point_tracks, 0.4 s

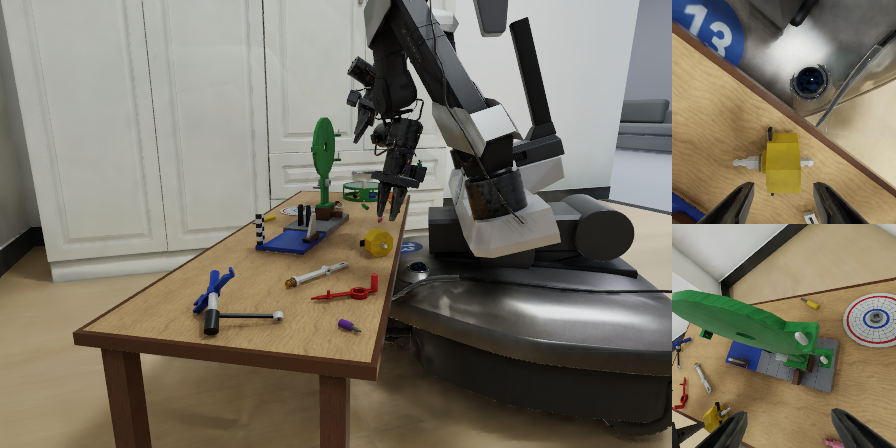R 57 -246 1186, -42 89 -19, 0 21 98, 58. L 108 -23 918, -21 97 13, 46 22 -86, 41. Camera 600, 0 -97 -25
0: (374.2, 98.7, 1.209)
1: (357.4, 128.9, 1.149)
2: (356.1, 140.5, 1.224)
10: (399.6, 157.7, 0.902)
11: (394.8, 216.2, 0.891)
12: (378.9, 210.6, 0.944)

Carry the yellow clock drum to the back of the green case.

0: (366.7, 87.3, 1.222)
1: (352.9, 109.9, 1.139)
2: (349.3, 128.4, 1.220)
10: (399.6, 157.8, 0.902)
11: (395.0, 216.3, 0.891)
12: (378.8, 210.6, 0.945)
